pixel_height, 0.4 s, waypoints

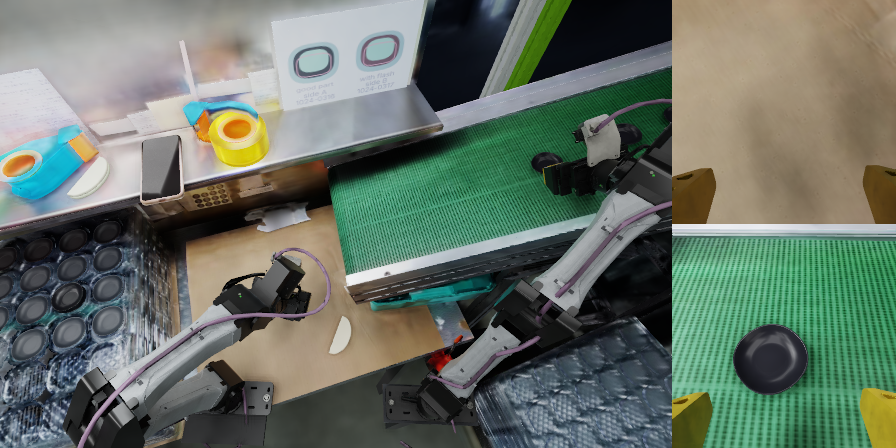R 463 559 480, -4 59 81, 95 -24 22, 78. L -136 822 311, 8 87 49, 96 6 -26, 78. Camera 927, -1 85 52, 100 2 0

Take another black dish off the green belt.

R573164369500500500501 L304304088518495494499
